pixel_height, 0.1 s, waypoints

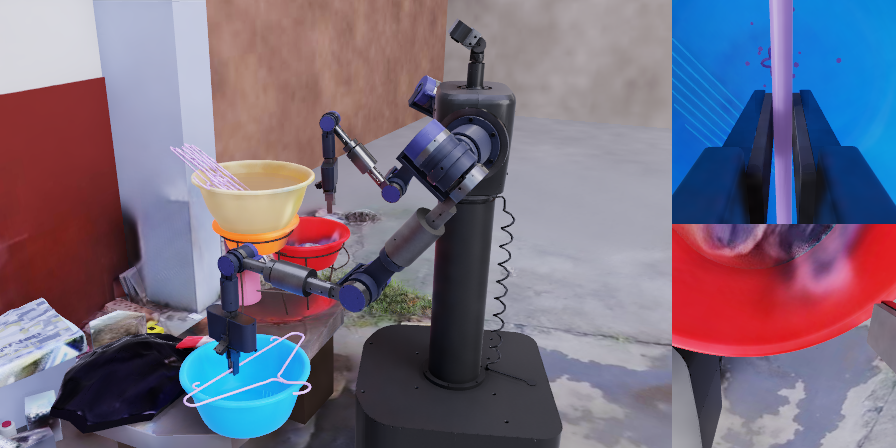R -18 731 2197, 4 100 -1, 10 0 99, 90. L -278 952 1456, -1 100 -1, -80 0 60, 7. Camera 956, 0 34 94, 100 0 0

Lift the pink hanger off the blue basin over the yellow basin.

R331206225 L234345071506509504493
